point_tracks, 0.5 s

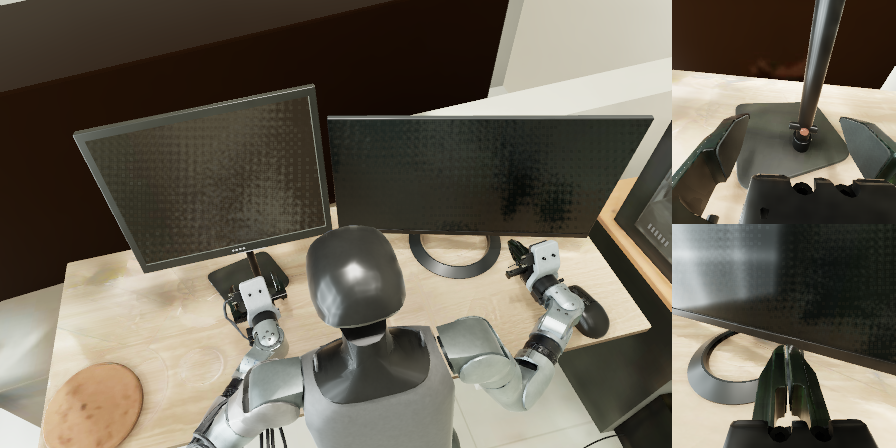R 372 44 998, -32 -67 67, 94 -29 16, 0. L -176 125 1011, -32 -59 74, 94 -31 17, 82. Camera 927, -7 -62 -78
0: (547.9, 288.3, 0.918)
1: (508.5, 246.1, 0.997)
2: (516.9, 243.4, 1.000)
10: (265.7, 324.7, 0.922)
11: (276.5, 274.8, 1.019)
12: (230.4, 290.4, 1.002)

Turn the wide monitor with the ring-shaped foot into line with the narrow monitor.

0: (559.6, 289.4, 0.914)
1: (520.2, 246.2, 0.992)
2: (528.7, 243.6, 0.995)
10: (265.7, 324.8, 0.922)
11: (276.5, 275.0, 1.019)
12: (230.4, 290.5, 1.002)
